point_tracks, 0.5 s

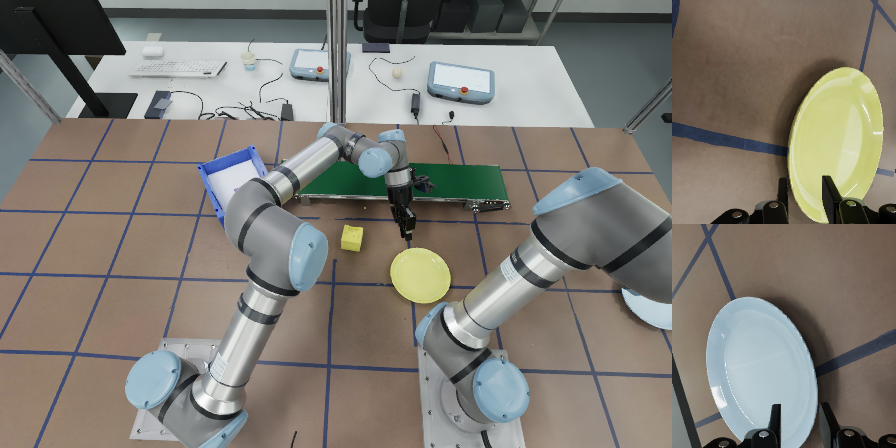R 852 146 1020, 55 69 48, -65 -1 76, 30. L 222 36 1097, 21 92 34, 24 29 -93, 28. Camera 1028, -1 -52 -85
0: (620.1, 246.9, 0.963)
1: (637.6, 274.8, 1.001)
2: (615.9, 272.8, 1.039)
10: (400.9, 199.4, 1.057)
11: (409.7, 237.7, 1.075)
12: (403.2, 232.9, 1.120)

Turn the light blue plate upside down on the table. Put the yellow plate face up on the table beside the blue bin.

0: (617.3, 252.2, 0.987)
1: (634.5, 279.3, 1.025)
2: (613.3, 277.1, 1.063)
10: (402.9, 208.3, 1.074)
11: (411.5, 245.9, 1.092)
12: (405.1, 240.8, 1.137)
